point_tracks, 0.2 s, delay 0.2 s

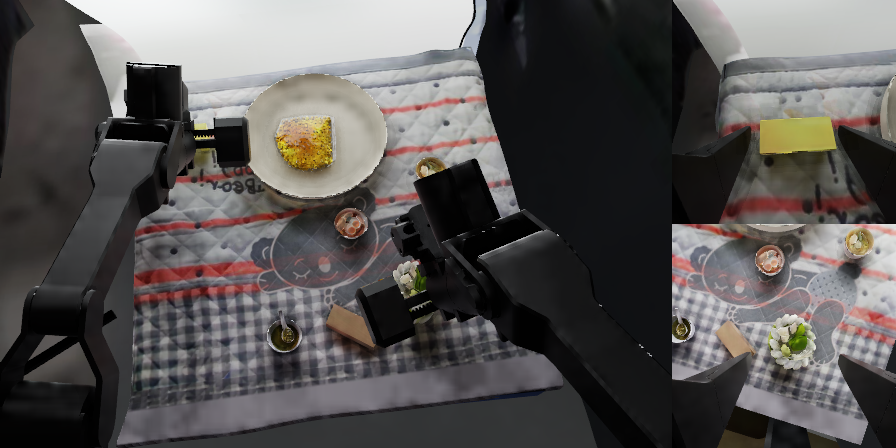R 105 70 709, -14 12 98, 92 -35 18, 81. L -205 -118 872, -4 -27 96, 100 -5 3, 82. Camera 766, 0 -42 -91
0: (468.2, 284.4, 0.591)
1: (389.2, 304.4, 0.700)
2: (470.9, 270.6, 0.718)
10: (166.5, 151.5, 0.757)
11: (223.3, 135.7, 0.874)
12: (148.0, 139.0, 0.871)

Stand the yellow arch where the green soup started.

0: (457.4, 287.4, 0.620)
1: (382.7, 306.7, 0.729)
2: (462.0, 273.4, 0.747)
10: (165.8, 151.4, 0.756)
11: (210.3, 136.3, 0.873)
12: (160.5, 138.2, 0.871)
